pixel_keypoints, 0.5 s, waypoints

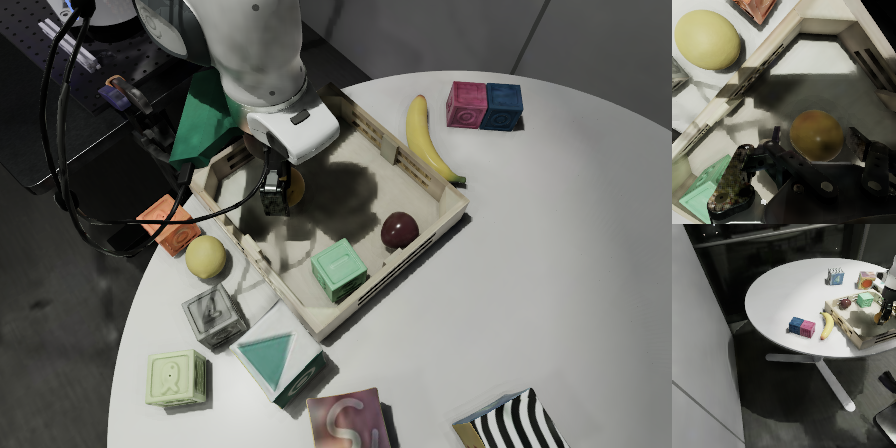R -73 -52 631, 0 46 89, 6 -88 46, 80. Camera 571, 0 -46 -89

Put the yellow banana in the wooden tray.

R441326423445461437458376437
